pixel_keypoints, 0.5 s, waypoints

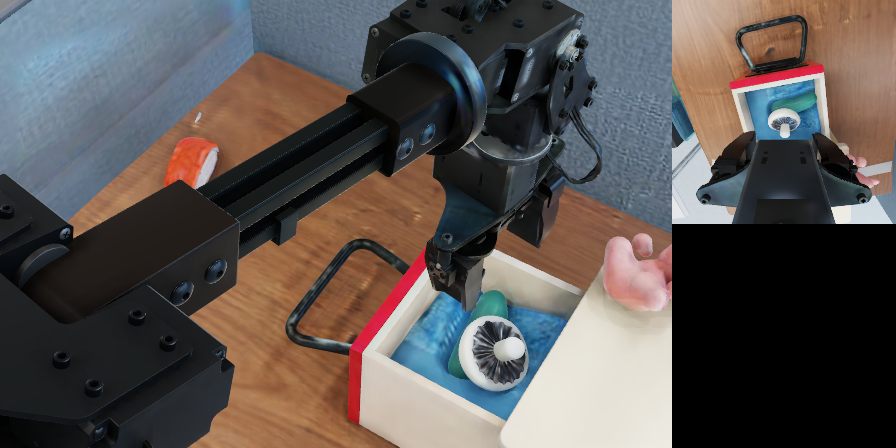R 87 17 563, 1 64 77, 69 -56 46, 56. Camera 594, 0 -64 -76

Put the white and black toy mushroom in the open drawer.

done
